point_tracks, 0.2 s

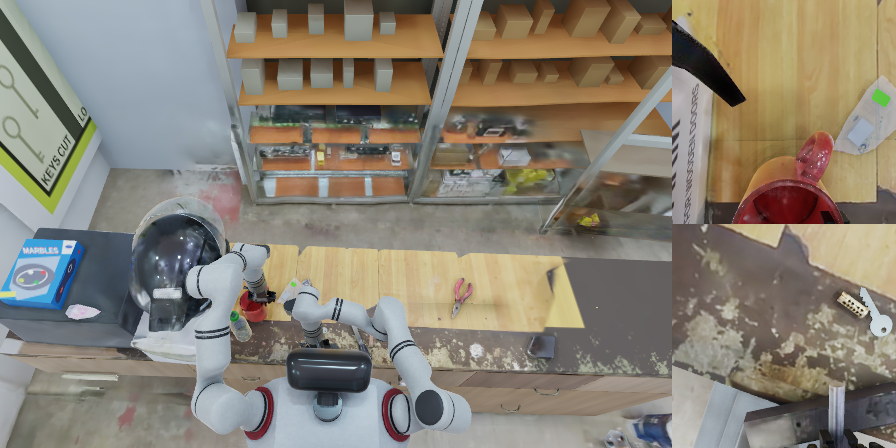R -57 423 1266, 5 68 73, 93 -29 21, 11. L -238 261 1307, -1 55 83, 100 2 0, 4. Camera 1342, 1 -55 -83
0: (314.7, 338.6, 1.178)
1: (313.4, 357.8, 1.263)
2: (322.7, 354.3, 1.270)
10: (258.5, 287.6, 1.207)
11: (267.7, 302.9, 1.307)
12: (260.4, 302.8, 1.307)

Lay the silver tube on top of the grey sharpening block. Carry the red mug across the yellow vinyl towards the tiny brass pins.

0: (314.7, 340.2, 1.188)
1: (315.2, 358.4, 1.274)
2: (321.1, 356.1, 1.279)
10: (258.6, 287.7, 1.207)
11: (267.2, 303.0, 1.307)
12: (261.1, 302.9, 1.307)
